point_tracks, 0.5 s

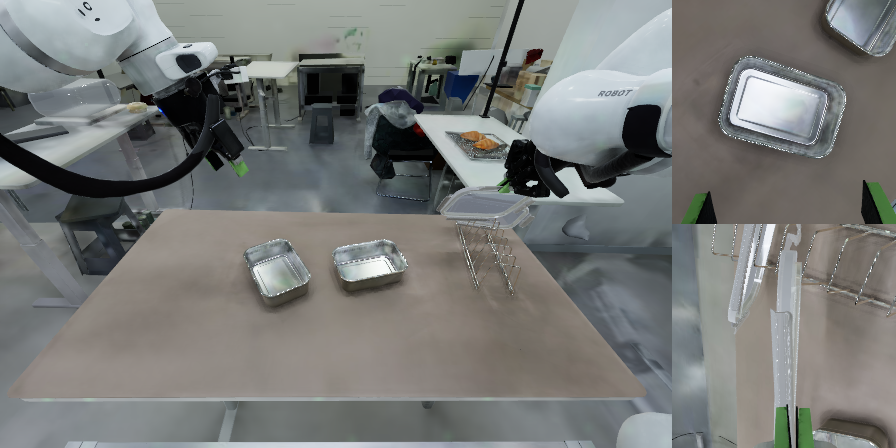R 365 -81 603, -6 38 92, 8 92 -37, 3. L -208 -106 554, 32 68 66, 76 23 -61, 83. Camera 566, 3 -80 -60
0: (548.0, 152.3, 0.492)
1: (504.0, 181.9, 0.608)
2: (507.3, 191.3, 0.599)
10: (190.2, 113.7, 0.475)
11: (245.4, 173.8, 0.523)
12: (217.5, 167.6, 0.586)

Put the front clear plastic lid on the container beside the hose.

0: (532.5, 163.9, 0.477)
1: (476.8, 187.8, 0.588)
2: (481.0, 196.6, 0.584)
10: (190.3, 113.6, 0.475)
11: (245.3, 173.8, 0.523)
12: (217.5, 167.6, 0.586)
